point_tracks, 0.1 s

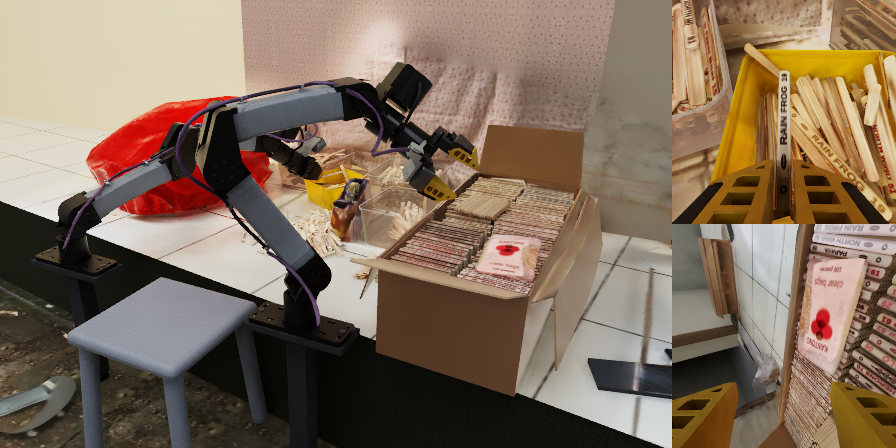R 216 -76 991, 79 61 -7, -51 71 48, 56. L -55 -150 1746, 65 34 68, 61 30 -74, 8. Camera 614, 0 -92 -38
0: (405.8, 138.1, 1.000)
1: (475.3, 163.1, 0.973)
2: (448.0, 196.2, 1.010)
10: (289.6, 158.2, 1.665)
11: (320.4, 175.8, 1.735)
12: (315.0, 173.5, 1.756)

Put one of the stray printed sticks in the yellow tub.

0: (405.9, 138.1, 1.000)
1: (475.5, 163.0, 0.973)
2: (448.1, 196.3, 1.010)
10: (289.8, 153.6, 1.667)
11: (321.0, 167.9, 1.742)
12: (317.1, 166.4, 1.756)
